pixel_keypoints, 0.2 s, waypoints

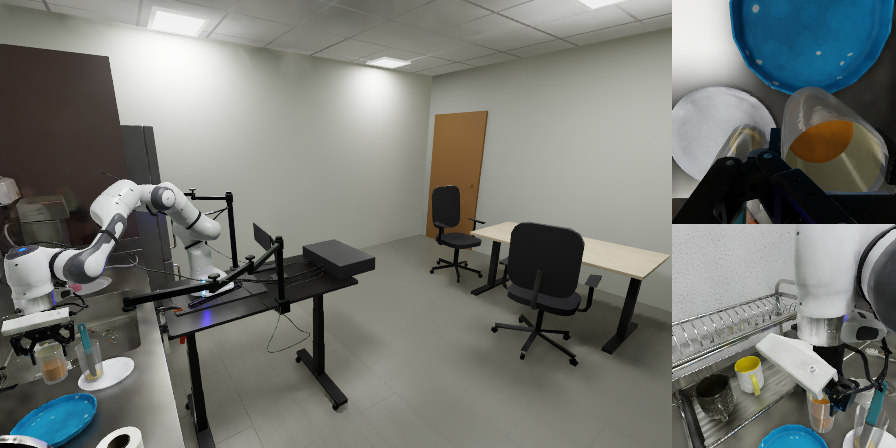R -871 407 949, -1 97 25, -82 14 -56, 66. Camera 984, 0 -97 -26

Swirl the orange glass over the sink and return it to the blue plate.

R204689441225738434204748457
